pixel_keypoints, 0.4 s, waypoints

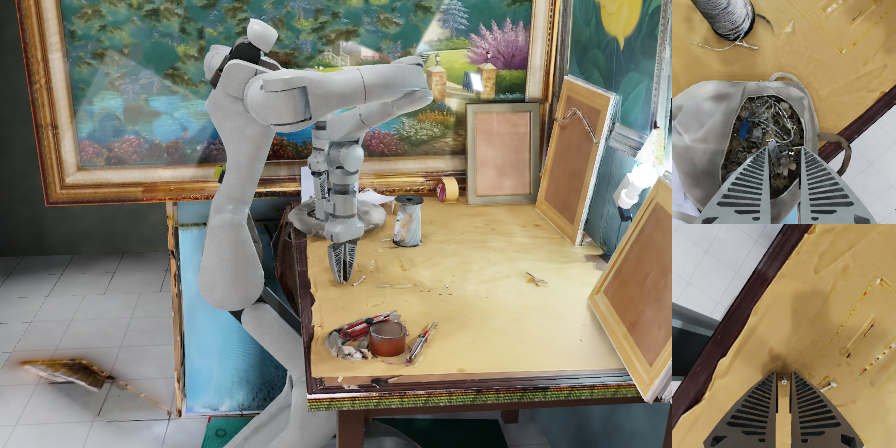R 17 141 1960, 0 94 34, 77 -21 60, 17. L -28 -63 2273, 3 93 38, -64 31 -71, 39. Base. Camera 823, 0 -94 -34

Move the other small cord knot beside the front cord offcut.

R511504496503571496516565498 L490414500484474499498464501 B500500500
